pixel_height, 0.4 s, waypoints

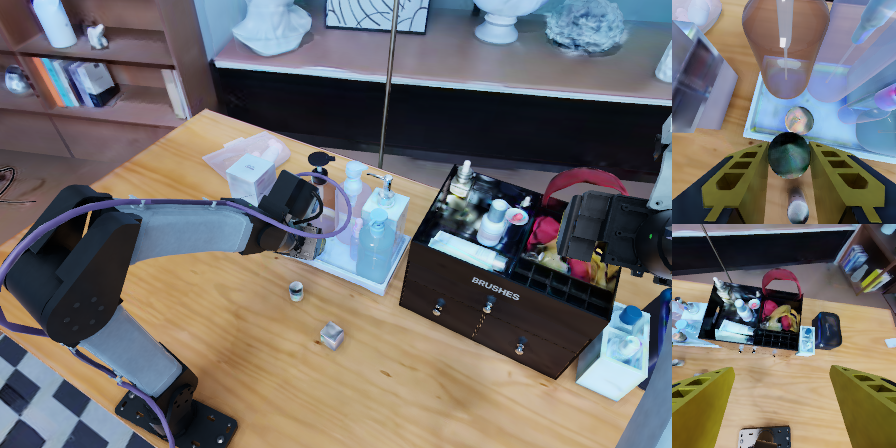R 304 314 272, 32 71 62, 92 -7 -39, 93. L -67 617 547, 19 77 61, 96 0 -29, 35. Camera 705, 0 72 69, 100 0 0

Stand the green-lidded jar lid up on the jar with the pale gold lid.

R636244391500500500501 L305229105509498494465
